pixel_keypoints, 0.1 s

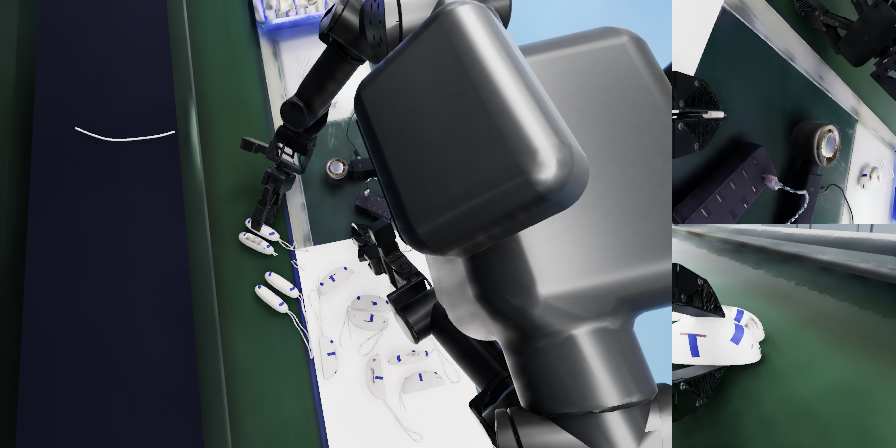R -199 3 1080, -40 87 29, 28 -19 94, 44. L 56 17 1075, -41 -43 81, 85 -49 17, 6. Camera 1040, 0 -33 -94

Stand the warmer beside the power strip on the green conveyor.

R441440500423502520427500482 L544542500523507499518512500
